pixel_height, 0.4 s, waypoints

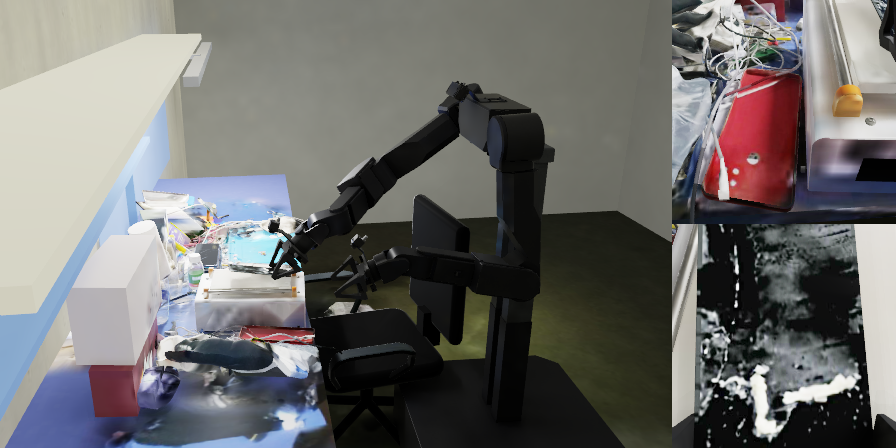R -165 718 1610, -71 69 -12, -18 -1 98, 72. L 4 713 1503, -93 35 -10, -10 2 99, 99. Camera 848, 0 34 94, 100 0 0

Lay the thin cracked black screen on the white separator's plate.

R277273119500500497496
